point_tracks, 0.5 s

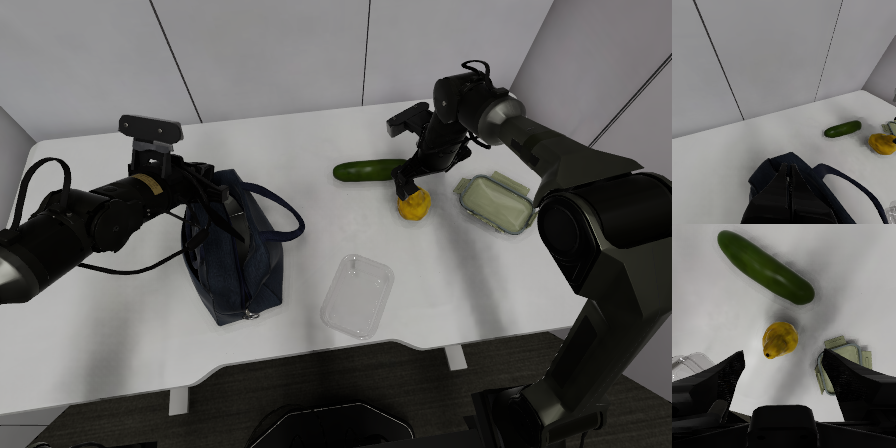R 165 -84 704, -2 41 91, 82 -52 25, 98. L -203 -86 585, 24 -38 90, 95 27 -14, 0. Camera 688, 0 -48 -88
0: (441.7, 140.0, 0.595)
1: (399.4, 194.8, 0.689)
2: (447.0, 164.0, 0.719)
10: (154.3, 191.8, 0.477)
11: (211.7, 170.3, 0.583)
12: (200.1, 167.1, 0.586)

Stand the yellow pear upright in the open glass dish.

0: (432.8, 152.3, 0.633)
1: (395.3, 206.4, 0.722)
2: (441.0, 176.8, 0.755)
10: (154.3, 191.5, 0.477)
11: (211.6, 170.1, 0.583)
12: (200.1, 167.0, 0.586)
